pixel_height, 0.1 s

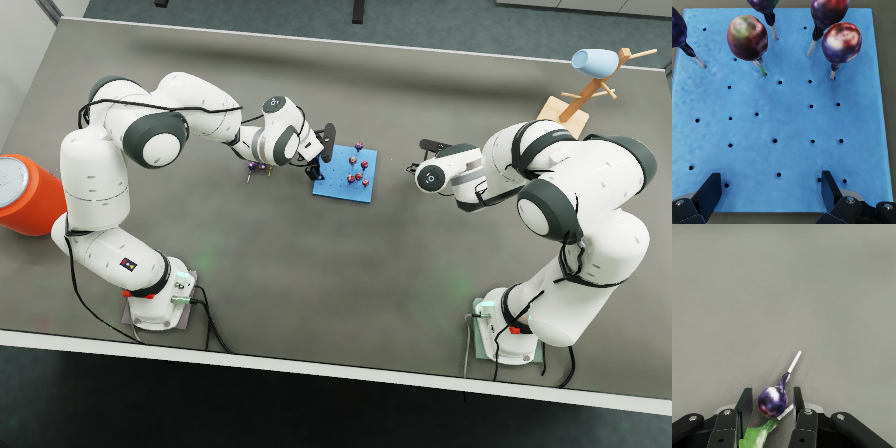R 345 1165 615, 26 82 50, 94 -10 -32, 38. L -22 1188 635, 37 93 -5, -13 0 -99, 85. Camera 1206, 2 94 34, 100 -2 0

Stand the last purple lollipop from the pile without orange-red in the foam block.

R431172022497500501501 L324169010500501500499
